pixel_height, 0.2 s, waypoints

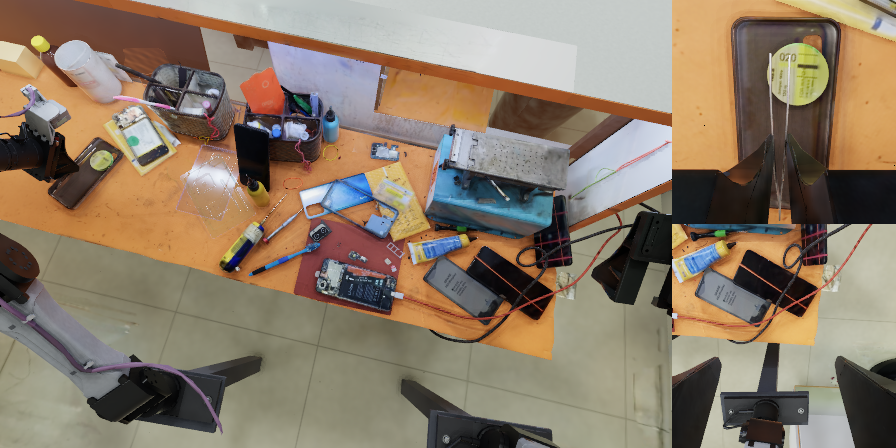R 370 447 68, 8 86 51, 99 0 -16, 87. L -580 724 354, 26 82 51, 85 5 -52, 9. Camera 774, 0 96 29, 100 0 0

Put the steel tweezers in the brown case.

R638276327 L077170031498500495491
